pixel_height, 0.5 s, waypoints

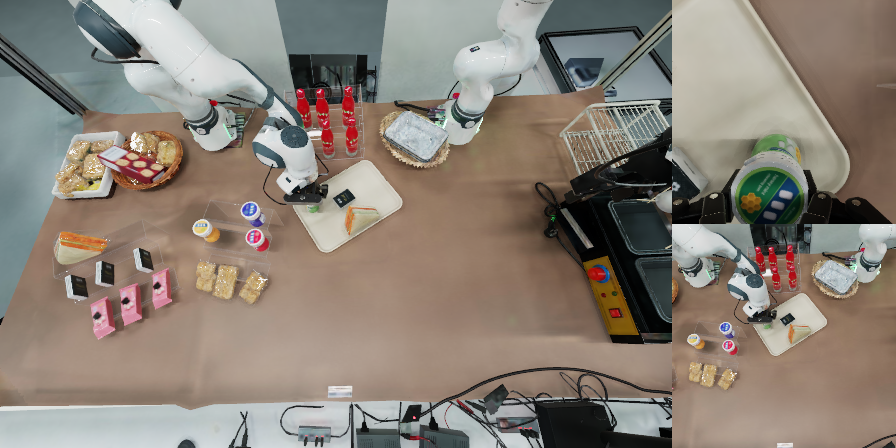R -131 887 465, -1 100 0, -100 -1 3, 54. Camera 948, -4 92 38, 100 4 0

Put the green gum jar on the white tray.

R311200063500500500534
